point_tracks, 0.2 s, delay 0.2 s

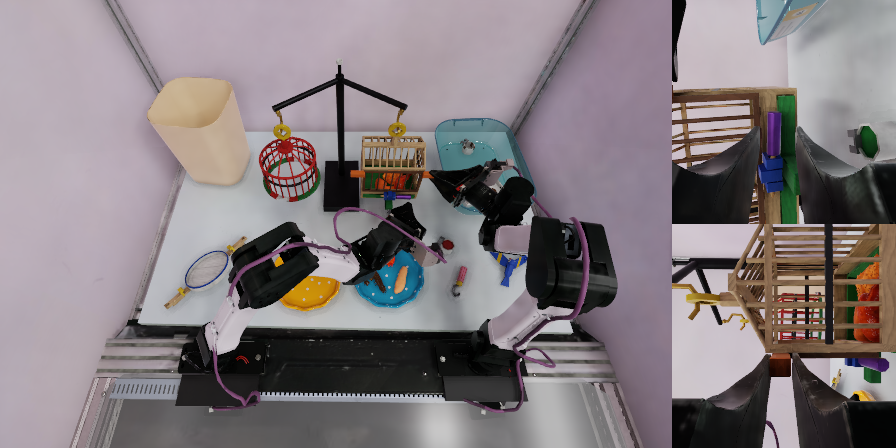R 249 -123 816, -61 -68 41, 2 50 87, 14. L 192 -34 860, 70 -50 52, -3 69 72, 25. Camera 849, -3 -51 -86
0: (473.4, 206.1, 0.767)
1: (437.3, 170.4, 0.801)
2: (434.1, 178.9, 0.831)
10: (380.3, 234.6, 0.798)
11: (407.2, 217.0, 0.876)
12: (410.5, 204.8, 0.844)

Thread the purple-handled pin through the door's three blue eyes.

0: (474.1, 206.4, 0.767)
1: (437.6, 172.0, 0.807)
2: (435.7, 177.0, 0.824)
10: (380.6, 236.0, 0.798)
11: (407.8, 218.2, 0.875)
12: (410.8, 205.7, 0.843)
